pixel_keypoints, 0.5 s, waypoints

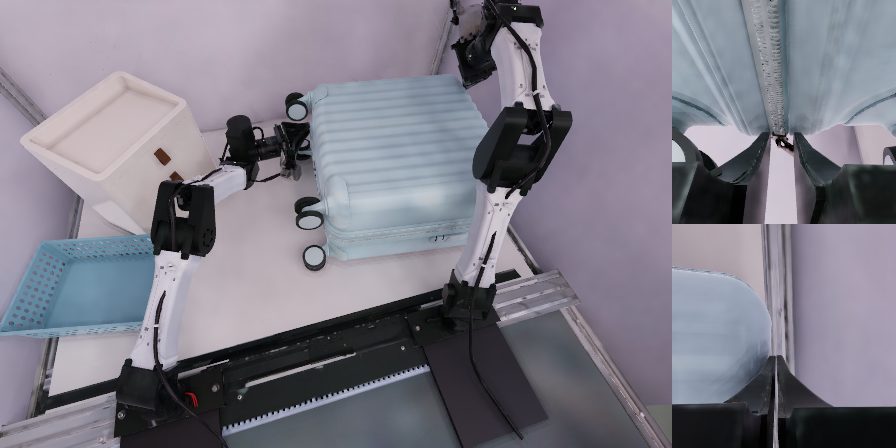R 331 -359 791, 4 -17 98, 94 -34 -10, 0. L -82 -262 868, 95 -27 18, -1 52 86, 13. Camera 720, 0 -53 -85

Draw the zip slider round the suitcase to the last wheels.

R650267500625292500633287500 L430367518470355520469344530
